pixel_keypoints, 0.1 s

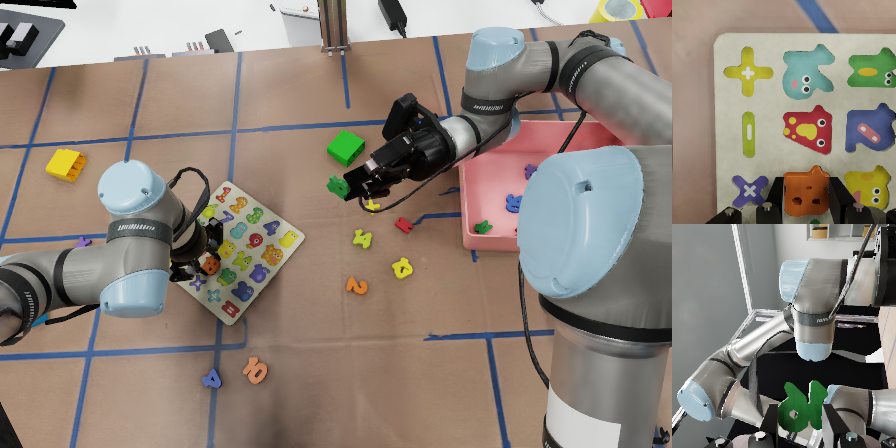R 20 -55 626, -84 39 -39, -18 47 86, 31. L -250 77 849, 6 40 91, 58 -76 29, 33. Camera 808, -6 -41 -91

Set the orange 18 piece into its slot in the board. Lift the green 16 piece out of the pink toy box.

R577403500515438522512450480 L351524499385538502362578496
